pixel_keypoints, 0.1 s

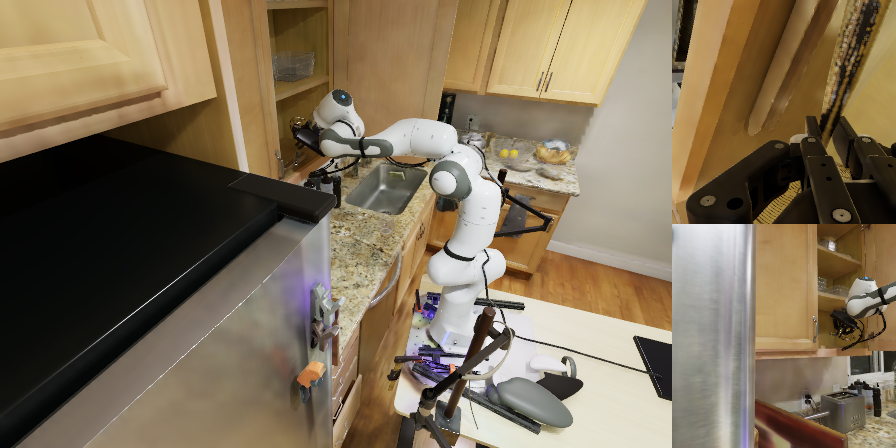R -147 -324 1336, -49 24 84, -81 -47 -35, 13. Camera 1083, 0 -82 -57

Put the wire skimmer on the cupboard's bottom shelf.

R465362524455384520451379523
